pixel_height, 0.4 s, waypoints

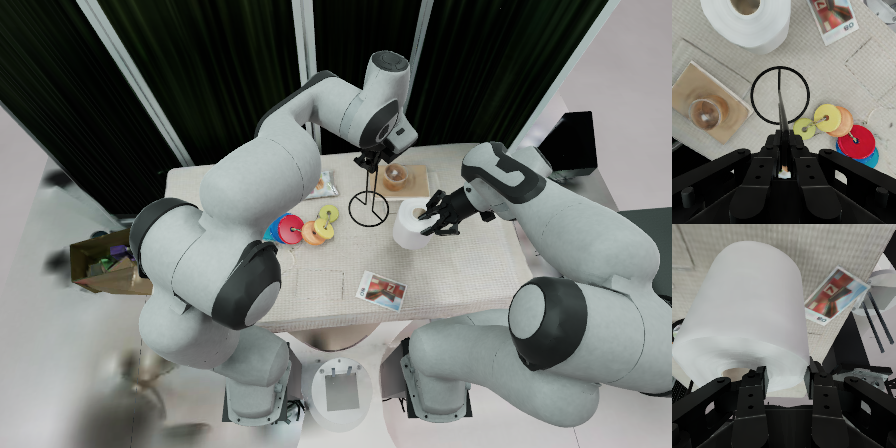R 246 899 462, -63 77 -11, 17 1 -98, 30. L 94 784 575, -1 100 2, -74 0 -67, 4. Camera 1130, 0 89 46, 100 0 0

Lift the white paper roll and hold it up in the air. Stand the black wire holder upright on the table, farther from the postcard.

R425225234500500500470 L374166347497502499496
